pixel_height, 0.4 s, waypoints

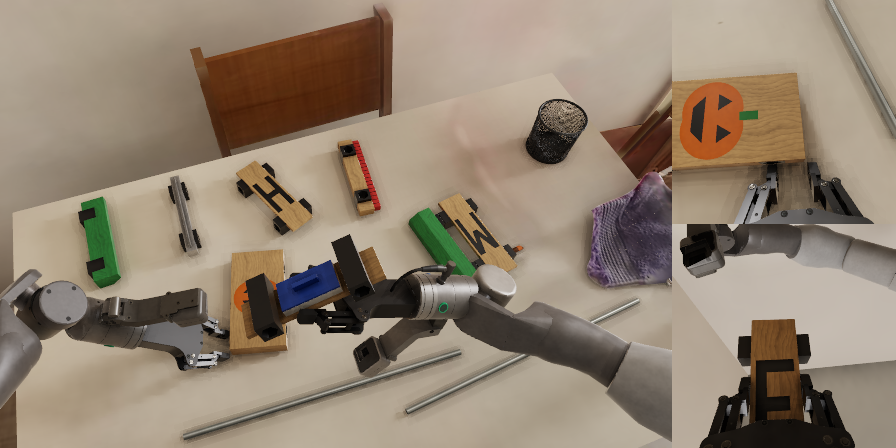R -37 553 243, -92 -37 -16, 26 -25 -93, 46. L -179 795 269, 70 71 7, 9 1 -100, 29. Camera 811, 0 85 53, 100 0 0

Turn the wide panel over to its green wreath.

R304298258500500500454 L226346016500500500501
